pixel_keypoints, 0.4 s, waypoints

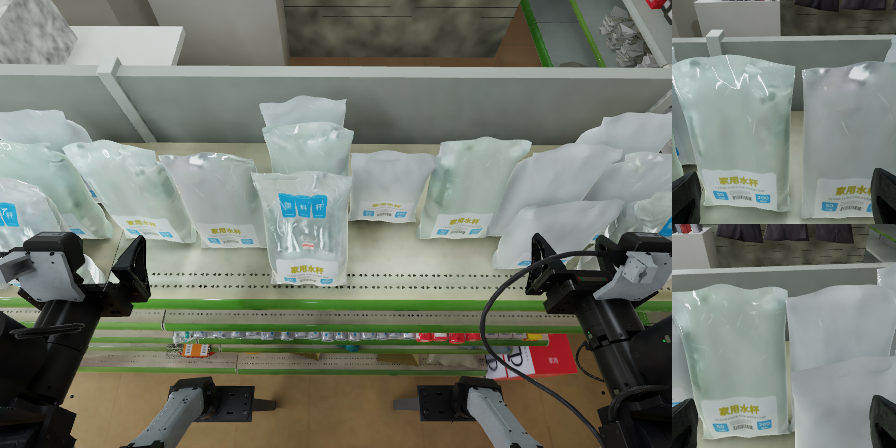R 319 28 485, 2 -78 63, 100 2 0, 86. L -309 29 480, -2 -76 64, 100 -1 1, 84. Camera 988, 1 -45 -89

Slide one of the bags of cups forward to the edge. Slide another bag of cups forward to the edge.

R763577577691470566757471567 L238589560311479551243479552
